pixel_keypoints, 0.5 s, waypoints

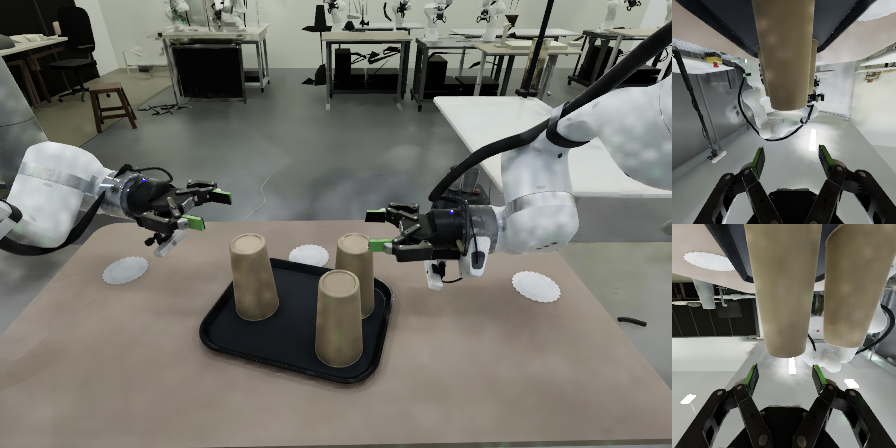R 55 10 672, -100 1 2, -1 56 -83, 87. L -208 -23 662, 96 17 -23, 29 -53 80, 87. Camera 577, 0 -83 -56

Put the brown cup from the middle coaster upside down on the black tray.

R616484467545463466550509468 L327464500398460497368503504
